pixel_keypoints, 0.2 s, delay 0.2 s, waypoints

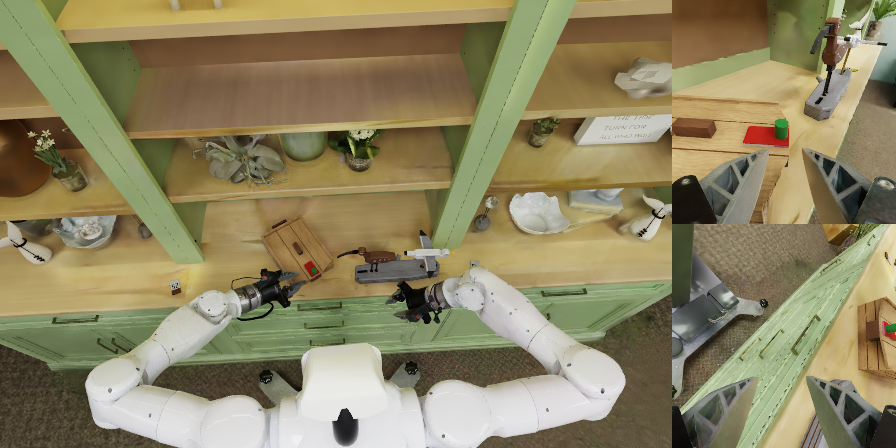R 179 257 1237, -62 33 71, -58 -80 -13, 44. L -120 177 1278, 76 -23 61, 58 65 -48, 28. Camera 1265, -2 -54 -84

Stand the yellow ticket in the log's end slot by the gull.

R602606489582633495567608495 L420612473457599480446580483
